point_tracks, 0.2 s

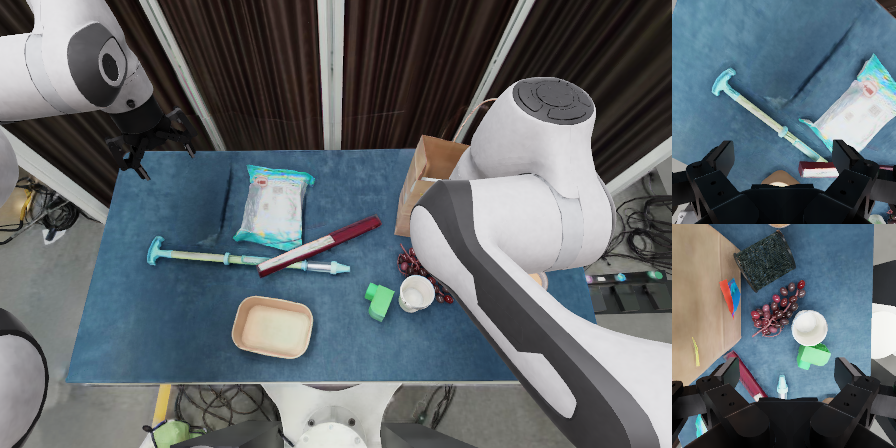R 186 21 632, -2 41 91, -11 91 -41, 85. L -325 -116 727, 8 57 82, 81 -51 28, 85. Camera 872, -1 -41 -91
0: (471.1, 204.2, 0.522)
1: (446.1, 208.8, 0.653)
2: (446.5, 266.0, 0.611)
10: (137.5, 114.2, 0.629)
11: (193.7, 151.8, 0.742)
12: (143.1, 177.1, 0.712)

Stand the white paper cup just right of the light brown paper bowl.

0: (459.5, 227.6, 0.548)
1: (436.7, 225.8, 0.679)
2: (437.9, 282.1, 0.639)
10: (137.4, 114.3, 0.629)
11: (193.6, 151.9, 0.742)
12: (142.9, 177.1, 0.712)
